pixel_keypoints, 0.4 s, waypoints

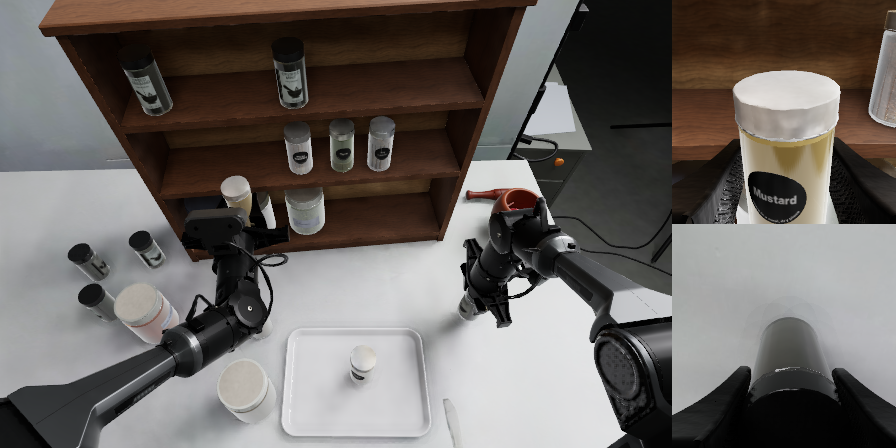R 261 138 750, 2 58 81, 16 80 -58, 42. L -159 -34 668, -5 -77 63, 100 -7 0, 42. Camera 778, -2 -58 -81

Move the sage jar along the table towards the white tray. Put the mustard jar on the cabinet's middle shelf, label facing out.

R655571517634609498638624531 L371537464375447467362451463
